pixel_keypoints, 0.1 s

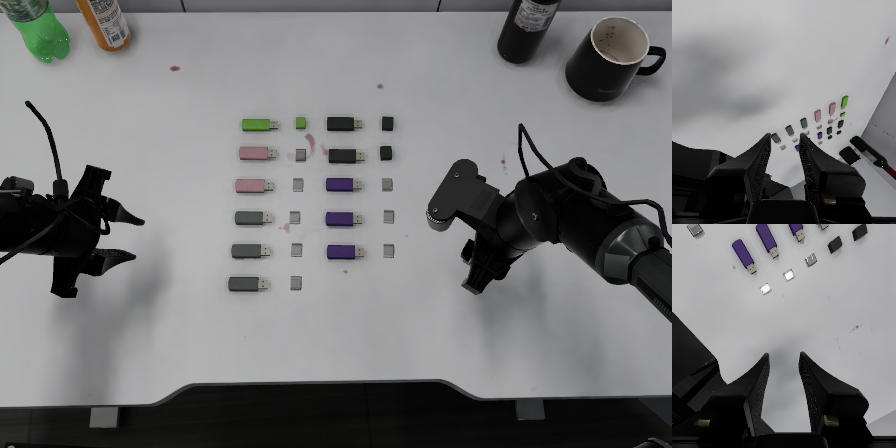R 174 27 798, -12 23 97, 53 -81 25, 36. L -249 15 787, 42 10 90, 28 -96 -3, 36. Camera 852, 2 -37 -93

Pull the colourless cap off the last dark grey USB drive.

R690494490637555493663495493 L208501491299478491285549493
